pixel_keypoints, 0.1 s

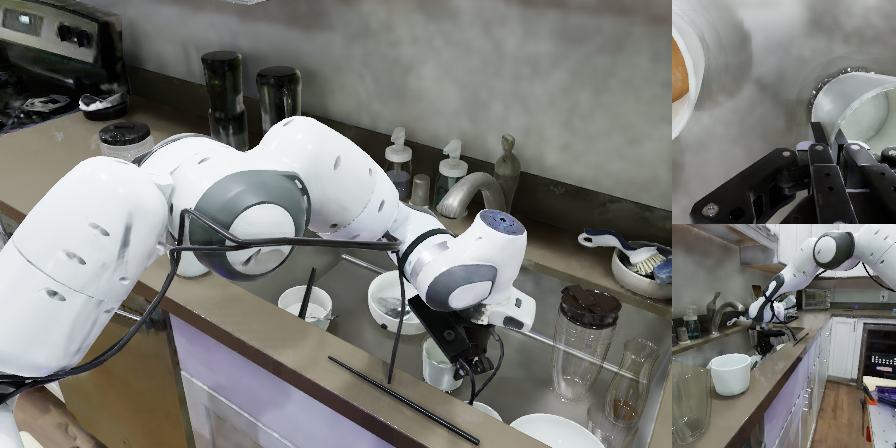R 224 271 1001, -6 80 59, -40 -56 72, 8. Camera 623, 0 -85 -53

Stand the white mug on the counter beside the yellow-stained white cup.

R634629477623706481617693476
